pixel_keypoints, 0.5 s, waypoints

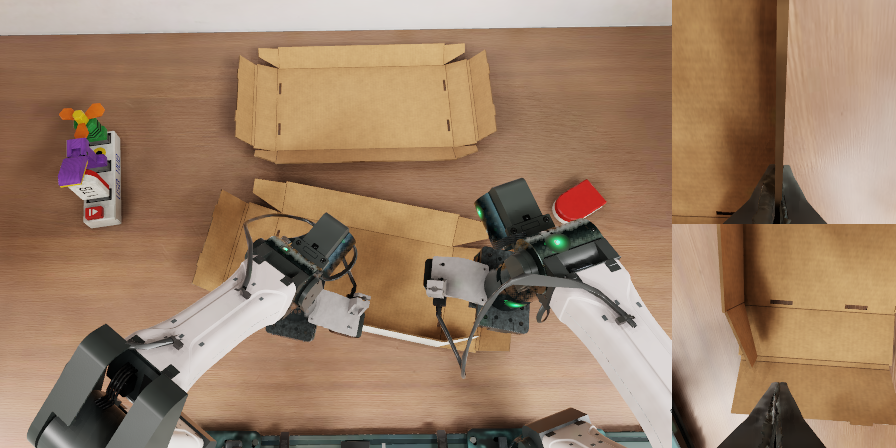R 202 112 768, -11 34 93, 17 -92 36, 0. L -55 139 853, 0 34 94, -21 92 -33, 3. Camera 886, -1 -35 -94

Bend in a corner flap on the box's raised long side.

R661664522639697518640676518 L459610510462644509466628507
